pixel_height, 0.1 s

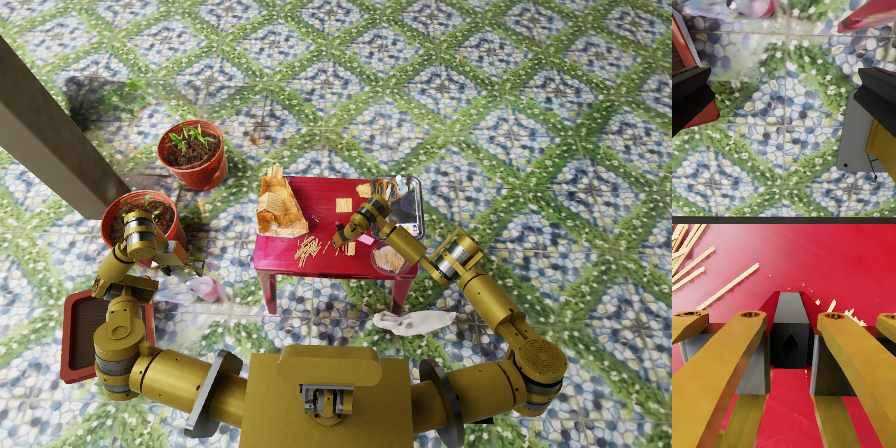R 35 1305 611, -14 95 26, 90 1 44, 0. L -485 1203 448, -2 100 0, 100 2 -1, 91. Camera 1323, 1 88 47, 100 -2 0

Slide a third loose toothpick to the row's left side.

R340244018500500500501
